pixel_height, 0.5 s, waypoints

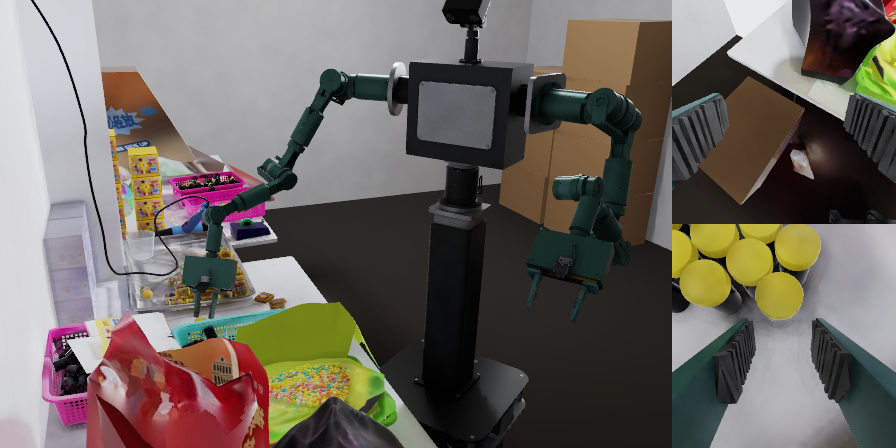R -387 865 1603, -10 87 -48, -98 0 22, 39. L 436 587 1105, -43 68 -59, -81 0 59, 80. Base. Camera 909, 0 34 94, 100 0 0

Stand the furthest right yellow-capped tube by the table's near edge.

R202319037500500500499 L552309322 B500500500
